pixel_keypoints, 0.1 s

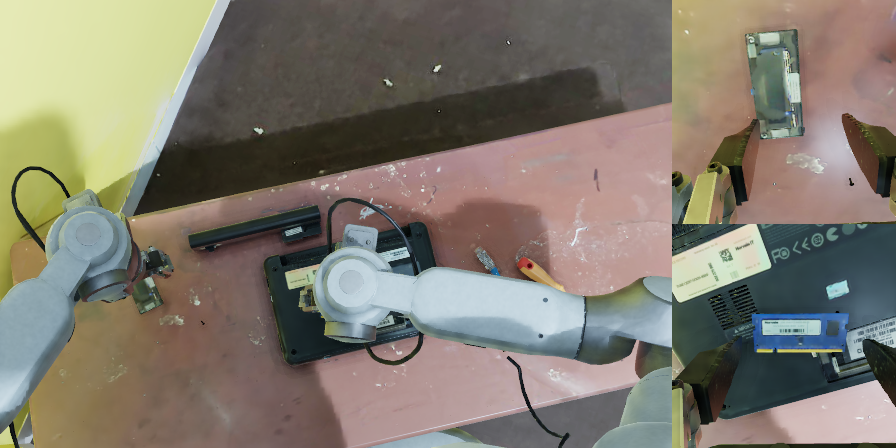R 11 126 1188, -2 21 98, 100 10 -1, 80. L -286 91 1203, 0 24 97, 91 -41 10, 53. Camera 1238, 0 -24 -97

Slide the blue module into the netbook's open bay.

R509612512475621511538630511 L293567500334575500293603500
